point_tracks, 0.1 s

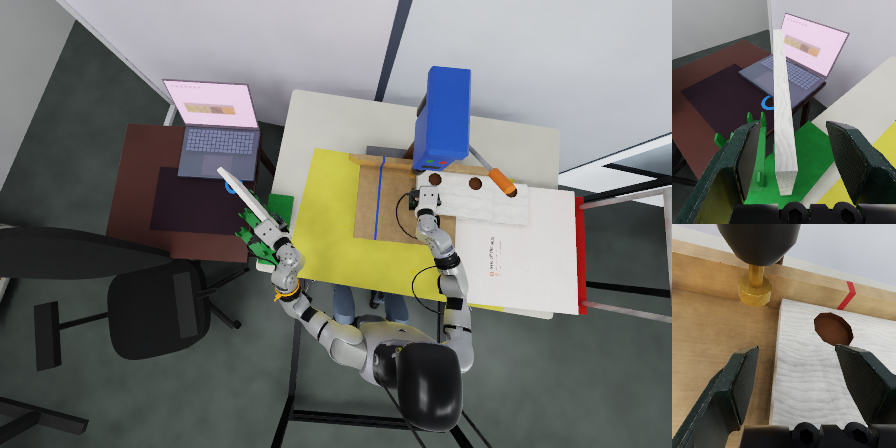R 292 -113 771, 16 -78 60, 97 2 -23, 60. L -213 -13 697, -58 -64 50, 77 -63 9, 51. Camera 884, 0 -13 -99
0: (425.6, 217.7, 0.698)
1: (410.5, 190.4, 0.780)
2: (435.7, 190.1, 0.761)
10: (284.2, 247.3, 0.637)
11: (275.0, 212.6, 0.700)
12: (256.3, 227.3, 0.694)

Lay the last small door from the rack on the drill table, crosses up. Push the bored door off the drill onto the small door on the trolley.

0: (426.0, 217.4, 0.696)
1: (410.8, 189.9, 0.777)
2: (436.1, 189.5, 0.759)
10: (282.4, 244.7, 0.639)
11: (272.7, 211.5, 0.705)
12: (254.7, 226.5, 0.699)
